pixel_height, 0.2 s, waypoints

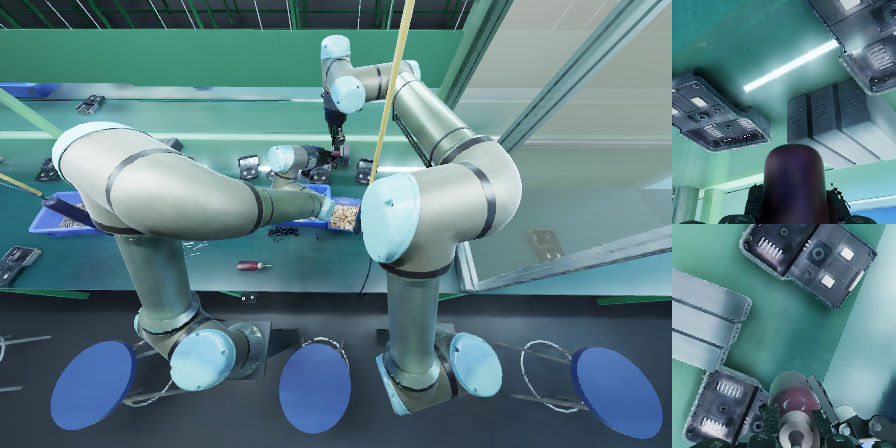R -1 562 622, 0 100 0, 33 0 -94, 20. L -3 615 619, 53 57 62, -76 0 65, 37. Camera 756, 0 89 45, 100 0 0

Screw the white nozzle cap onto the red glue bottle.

R336147188500502500480 L335156142500500500463
